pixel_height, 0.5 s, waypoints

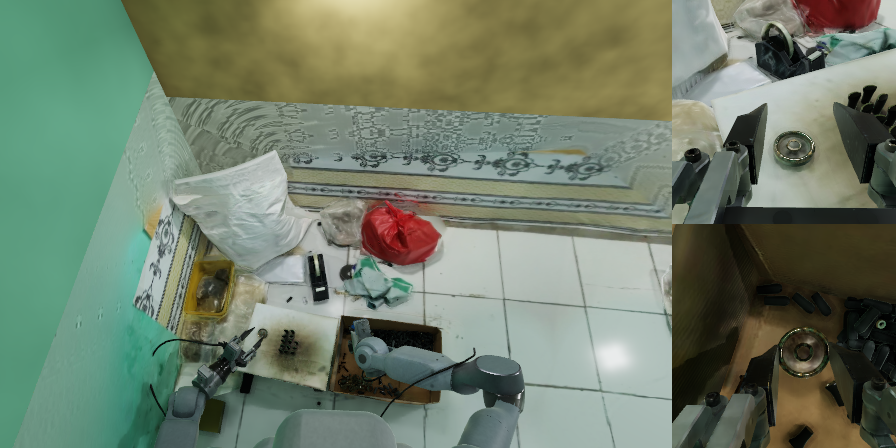R 70 1502 379, -8 93 36, 98 0 22, 33. L -263 1389 374, 56 32 76, 81 0 -59, 44. Camera 1568, 0 87 49, 100 0 0

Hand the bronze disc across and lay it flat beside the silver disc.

R352342156501483501467 L282351194506516495501
